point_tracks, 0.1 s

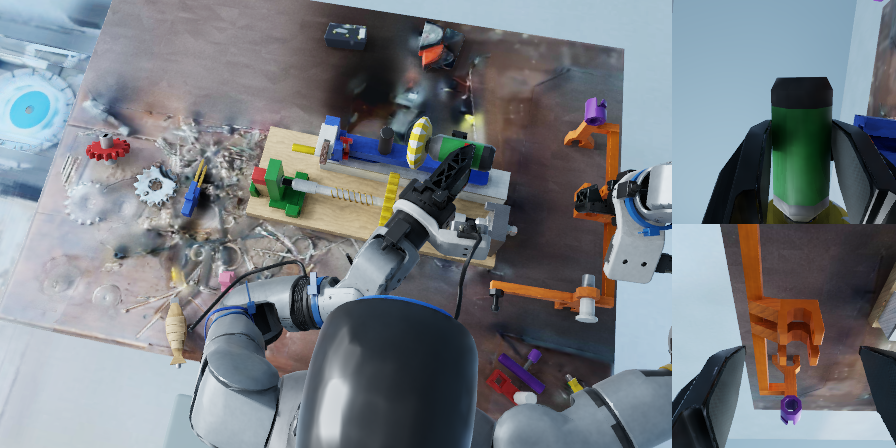R 336 -21 773, 3 7 100, -99 -14 4, 65. L 155 -77 739, 64 -74 19, 13 35 93, 31. Camera 859, 0 -31 -95
0: (654.3, 195.8, 0.654)
1: (642.2, 211.5, 0.772)
2: (573.5, 202.2, 0.775)
10: (404.3, 234.7, 0.716)
11: (465.9, 168.2, 0.762)
12: (468.5, 148.9, 0.715)

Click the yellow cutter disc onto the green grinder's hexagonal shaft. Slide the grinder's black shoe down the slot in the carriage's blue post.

0: (654.2, 198.4, 0.658)
1: (643.3, 215.5, 0.775)
2: (575.0, 205.8, 0.779)
10: (410.2, 236.3, 0.715)
11: (467.8, 164.8, 0.757)
12: (471.2, 151.9, 0.724)
